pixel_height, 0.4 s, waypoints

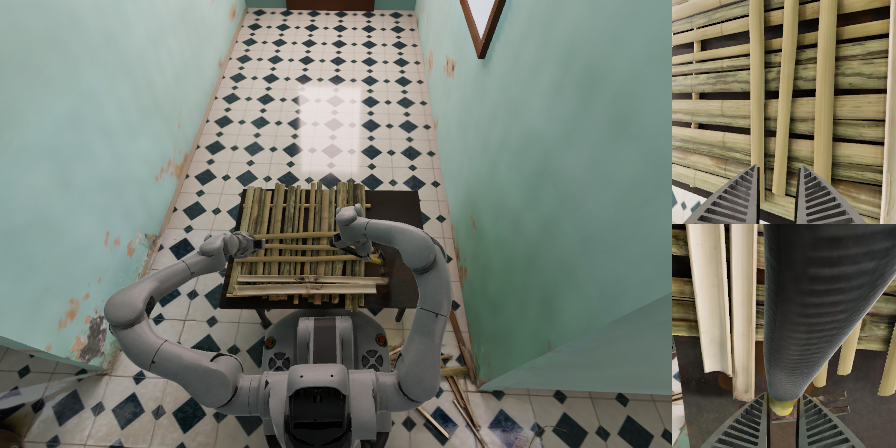R 127 1250 675, 26 96 8, -5 -7 100, 24. L -343 1246 725, 7 87 49, 2 49 -87, 32. Camera 1408, 0 83 55, 100 0 0

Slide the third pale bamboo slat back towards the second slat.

R341261129499500500481 L254245162500500500502
